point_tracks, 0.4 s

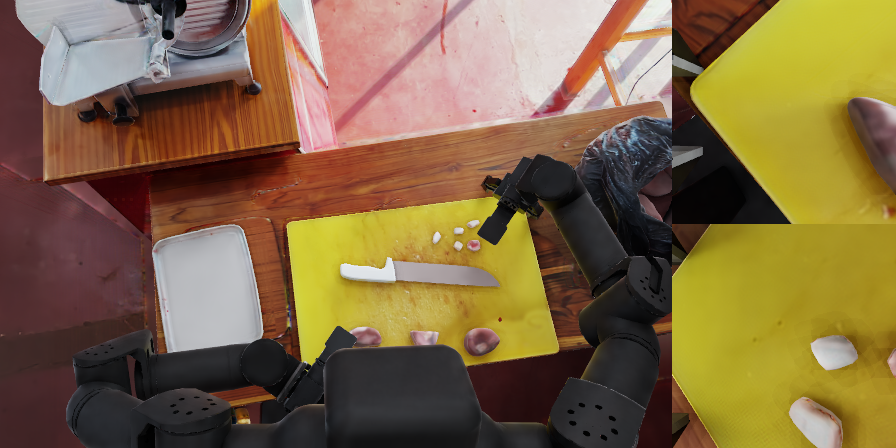R 402 -55 1318, 17 11 98, -82 -54 20, 100. L -52 348 1171, -2 32 95, 83 54 -16, 54. Camera 1238, 0 -31 -95
0: (516.9, 191.7, 1.200)
1: (532.2, 214.4, 1.306)
2: (486.9, 186.9, 1.330)
10: (309.7, 390.6, 1.057)
11: (325.6, 403.3, 1.165)
12: (296.2, 382.5, 1.177)

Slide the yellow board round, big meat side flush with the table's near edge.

0: (508.0, 189.8, 1.203)
1: (522.3, 210.7, 1.311)
2: (477.9, 185.6, 1.332)
10: (315.4, 394.1, 1.052)
11: (332.0, 405.8, 1.160)
12: (302.6, 386.2, 1.172)
